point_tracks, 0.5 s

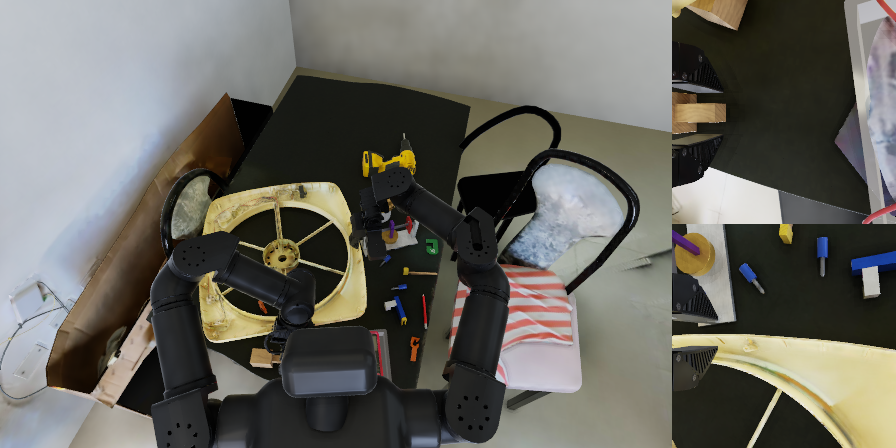R 83 62 1235, 0 42 91, -99 12 -6, 25. L -151 397 1134, -25 53 81, -8 82 -57, 41. Camera 1185, -2 -57 -82
0: (364.7, 228.1, 1.126)
1: (369.0, 242.7, 1.236)
2: (355.1, 244.4, 1.233)
10: (291.2, 348.0, 1.037)
11: (283.0, 370.0, 1.117)
12: (286.3, 348.7, 1.152)

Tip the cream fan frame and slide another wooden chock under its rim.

0: (364.8, 228.1, 1.126)
1: (369.2, 242.7, 1.236)
2: (355.1, 244.4, 1.233)
10: (290.9, 348.2, 1.041)
11: (283.9, 362.9, 1.132)
12: (285.0, 356.0, 1.143)
